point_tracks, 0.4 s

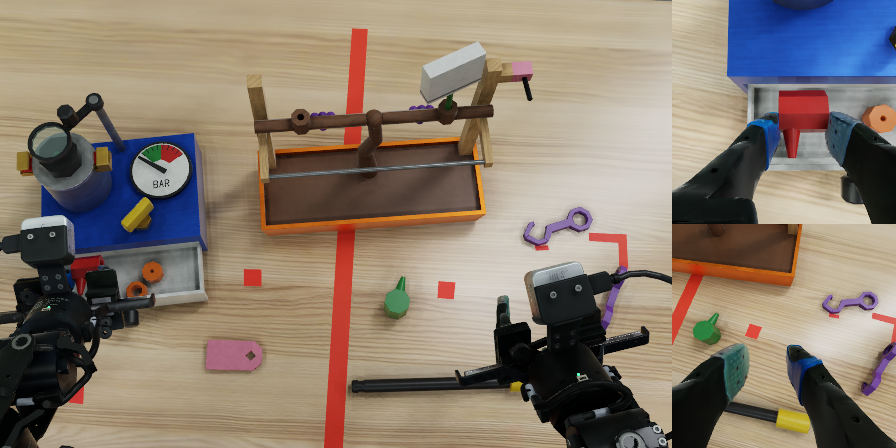R 172 71 781, -17 -50 85, 97 -22 7, 23. L -266 56 892, -6 -34 94, 99 -11 3, 30. Camera 910, 0 -33 -94
0: (572.9, 385.2, 0.679)
1: (497.8, 305.4, 0.780)
2: (541.5, 295.2, 0.783)
10: (59.0, 328.0, 0.779)
11: (110.0, 273.9, 0.892)
12: (63.4, 279.3, 0.891)

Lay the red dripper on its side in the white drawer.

0: (572.8, 385.3, 0.679)
1: (498.0, 305.4, 0.780)
2: (541.4, 295.2, 0.782)
10: (64.1, 330.3, 0.791)
11: (100.4, 277.9, 0.904)
12: (81.7, 279.8, 0.903)
